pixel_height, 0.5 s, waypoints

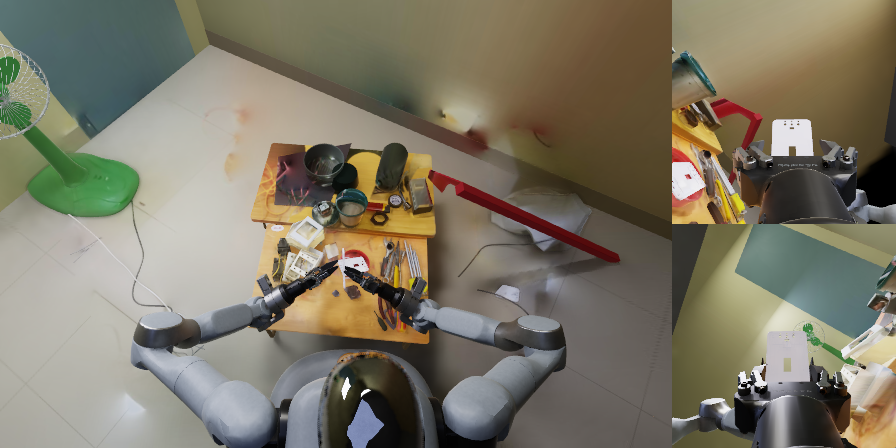R 22 1157 468, -88 -29 39, -1 82 57, 66. L -6 1146 484, 86 -29 43, 1 -82 -57, 86. Camera 1352, -1 88 48, 100 1 0

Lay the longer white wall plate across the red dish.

R346270195500500500459 L343265205500500500496
